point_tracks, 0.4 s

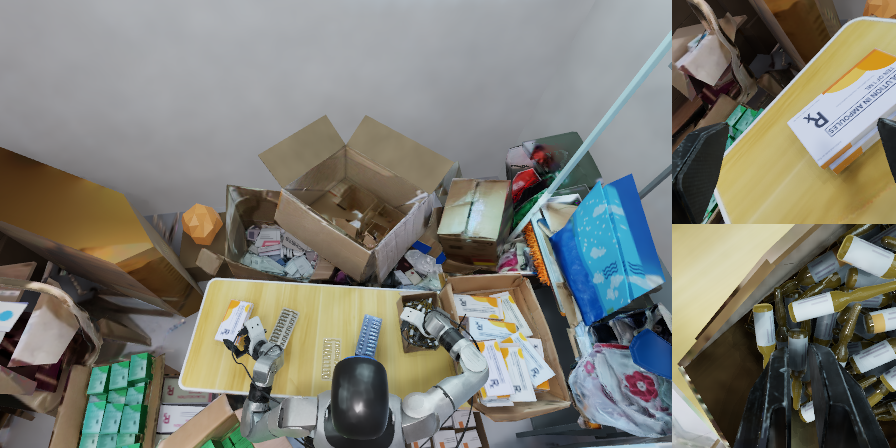R 274 381 1149, -16 59 79, 56 -60 56, 9. L -317 353 1101, -79 -21 58, 62 -24 75, 81. Camera 1249, 0 -57 -82
0: (431.8, 325.2, 1.054)
1: (416.1, 341.3, 1.141)
2: (419.8, 334.5, 1.157)
10: (261.8, 349.8, 1.032)
11: (249.8, 326.6, 1.139)
12: (223.5, 341.9, 1.064)

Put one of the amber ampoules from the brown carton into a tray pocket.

0: (434.0, 321.0, 1.031)
1: (418.0, 336.8, 1.120)
2: (420.9, 331.6, 1.132)
10: (261.8, 349.8, 1.032)
11: (249.8, 326.6, 1.140)
12: (223.3, 342.0, 1.063)
